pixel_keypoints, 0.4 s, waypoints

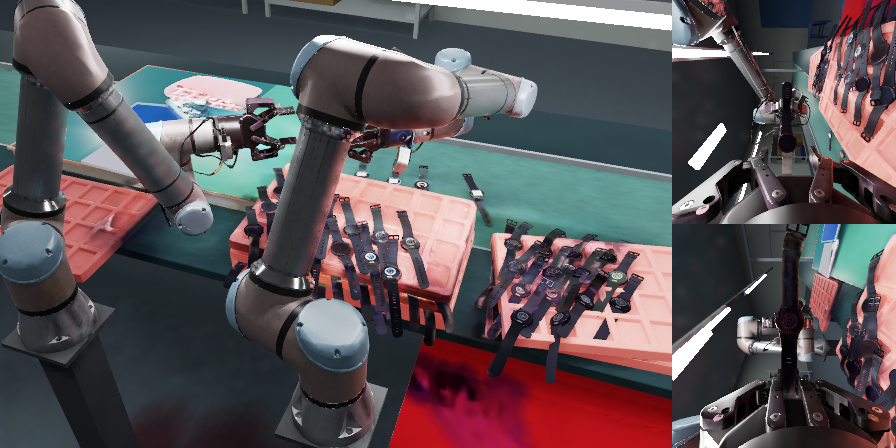R -6 -175 1232, -94 21 -28, 0 79 61, 19. L -95 -216 1287, 97 -14 18, 0 80 61, 67. Camera 940, 0 -79 -61

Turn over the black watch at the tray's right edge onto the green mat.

R548363502496370506496383497 L403363500458382502456325499
